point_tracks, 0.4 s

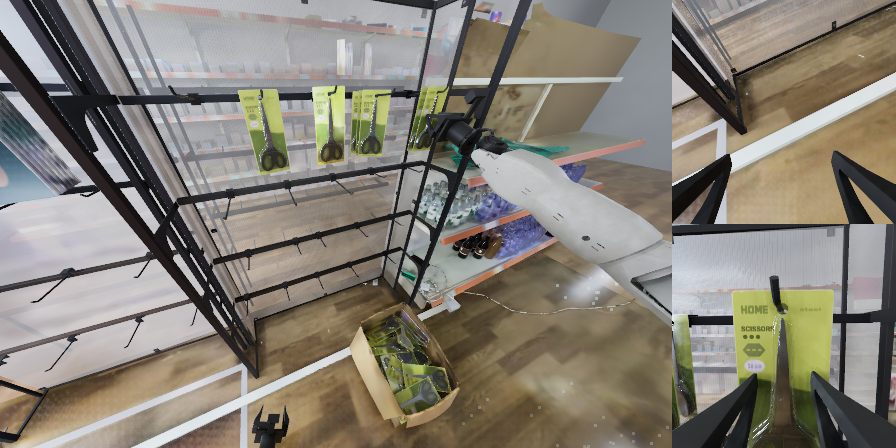R 321 -349 613, -40 -76 51, 90 -24 35, 48. L -268 793 805, -13 -23 96, 96 21 18, 89. Base. Head -9 35. Camera 1257, -1 -81 -58
0: (462.0, 135.9, 0.551)
1: (426.8, 117.4, 0.601)
2: (441.8, 116.5, 0.625)
10: (267.1, 447.8, 0.689)
11: (286.4, 409.6, 0.814)
12: (260.3, 408.7, 0.795)
base: (0.000, 0.000, 0.000)
head: (-0.155, 0.618)

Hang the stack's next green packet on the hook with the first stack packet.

0: (463.7, 137.2, 0.543)
1: (427.6, 118.4, 0.592)
2: (442.9, 117.4, 0.617)
10: (267.1, 447.8, 0.689)
11: (286.4, 409.6, 0.814)
12: (260.4, 408.6, 0.795)
head: (-0.155, 0.616)
